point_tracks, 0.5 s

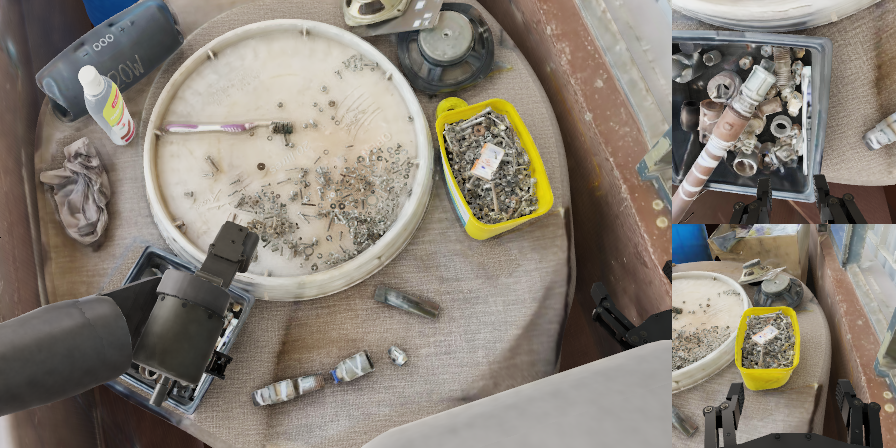R 302 59 713, -27 -76 59, 96 -27 10, 72. L -164 154 811, -14 28 95, 92 38 3, 34. Camera 915, 0 -33 -94
0: (706.8, 390.4, 0.642)
1: (594.6, 296.2, 0.709)
2: (679.0, 270.5, 0.718)
10: (185.9, 347.3, 0.697)
11: (213.9, 368.0, 0.812)
12: (170.2, 350.2, 0.811)

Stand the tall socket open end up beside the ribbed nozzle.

0: (707.0, 390.0, 0.642)
1: (594.7, 295.9, 0.709)
2: (679.1, 270.1, 0.718)
10: (137.9, 350.0, 0.701)
11: (172.1, 369.4, 0.816)
12: (127.9, 355.2, 0.814)
